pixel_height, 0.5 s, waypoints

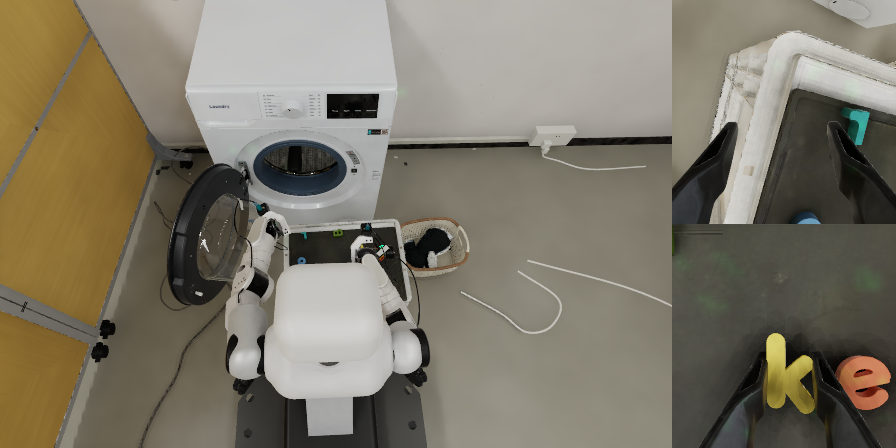R 99 1123 495, -6 81 58, 100 1 9, 19. L -169 1086 537, 13 89 45, 89 -30 34, 40. Camera 1608, 1 89 46, 100 -1 0

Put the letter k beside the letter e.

R364250477500500500493 L281232522500500500500
